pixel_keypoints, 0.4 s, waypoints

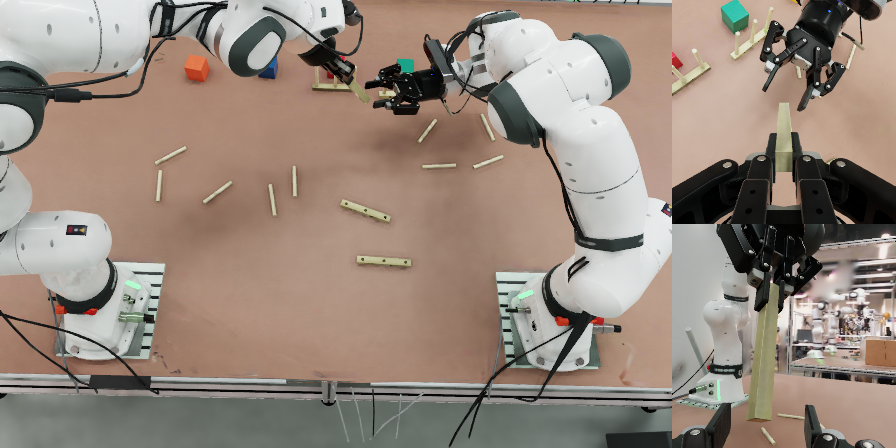R 87 -307 1185, -94 23 -26, -32 -87 38, 56. L 20 -319 1084, 46 22 86, 69 53 -50, 14. Camera 1169, 2 -40 -91

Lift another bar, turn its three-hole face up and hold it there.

R581296500541324501532292499 L484236504511285509510273499
